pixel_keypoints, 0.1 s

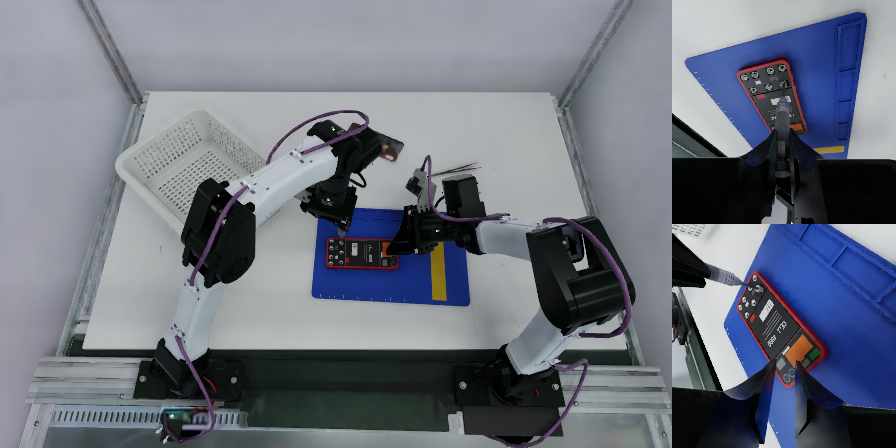R 125 50 1004, -77 6 64, 62 -15 77, 23. L 13 2 966, -11 48 87, 28 -83 49, 14. Camera 946, -1 -48 -88

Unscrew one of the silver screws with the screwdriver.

R604522486547524483558509485 L509438465511479467508491475
